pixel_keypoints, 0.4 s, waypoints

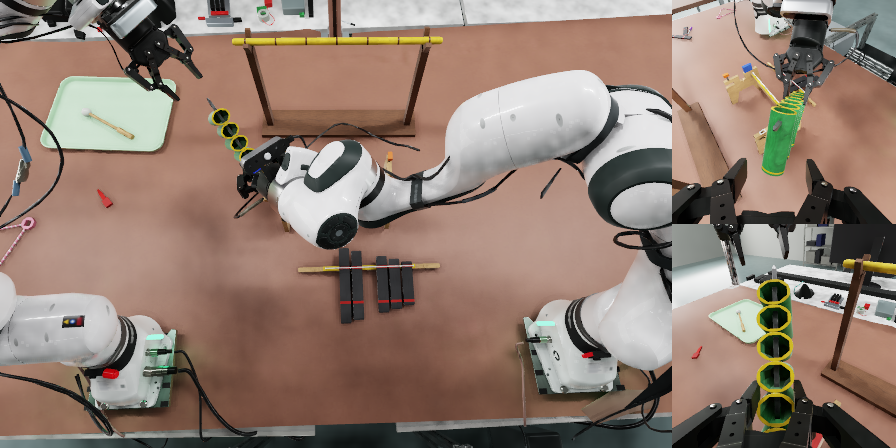R -183 -134 879, -52 -42 74, 78 -58 22, 39. L -310 -286 833, 57 61 55, -60 77 -24, 64. Camera 1039, -2 -36 -93

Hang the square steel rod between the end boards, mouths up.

R473389456444391479450381470 L313258465351342507361297516
